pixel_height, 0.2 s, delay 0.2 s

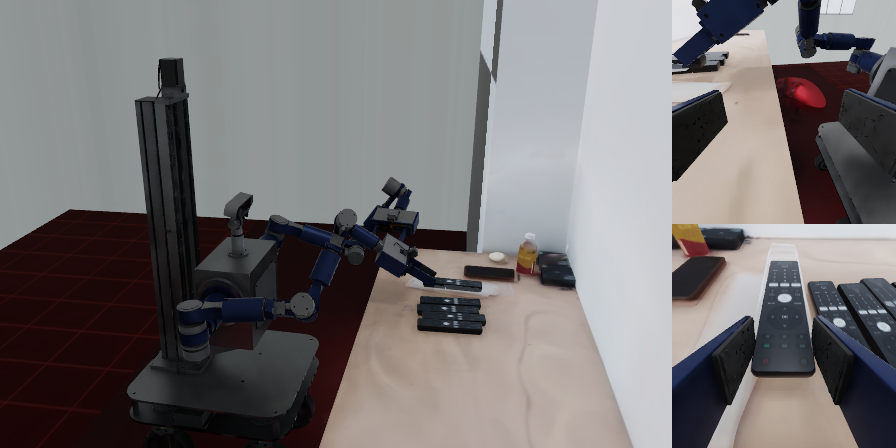R 279 799 1727, 85 50 -15, -17 0 -99, 41. L 164 793 1992, -31 25 -92, -95 0 32, 86. Base. Camera 856, 0 34 94, 100 0 0

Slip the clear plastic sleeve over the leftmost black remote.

R434279051500507499459 L385242063500500500499 B500500500
